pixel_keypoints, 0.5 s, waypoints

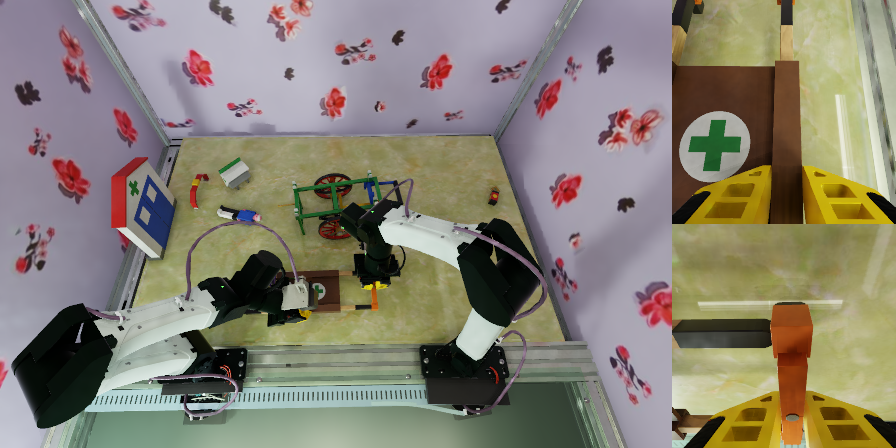R 94 153 822, 0 70 72, 100 -3 3, 12. L -72 204 796, 71 33 62, 4 86 -50, 17. Camera 847, 0 -50 -86

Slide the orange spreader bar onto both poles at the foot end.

R537546499529591499536591499 L429611500470631506471619495
